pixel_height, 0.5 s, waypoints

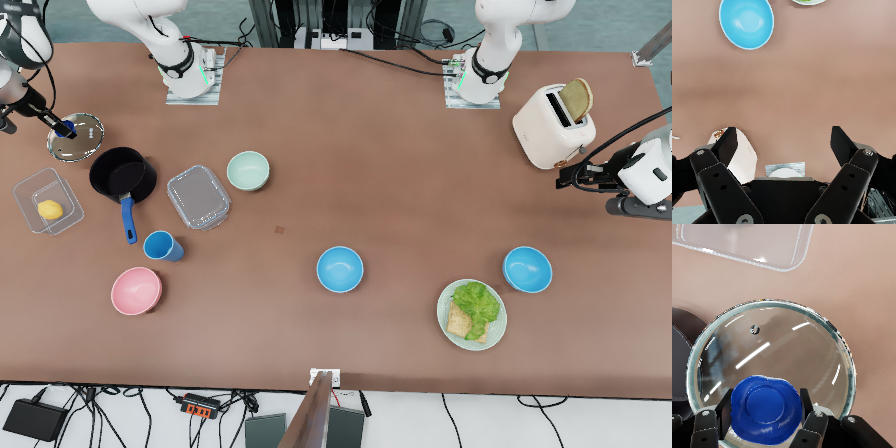R -823 882 595, 2 100 1, -77 1 64, 57. L 496 637 293, -6 98 17, -99 -7 7, 89. Camera 1036, 0 95 32, 100 0 0

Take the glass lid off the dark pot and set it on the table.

R074135092498499501459
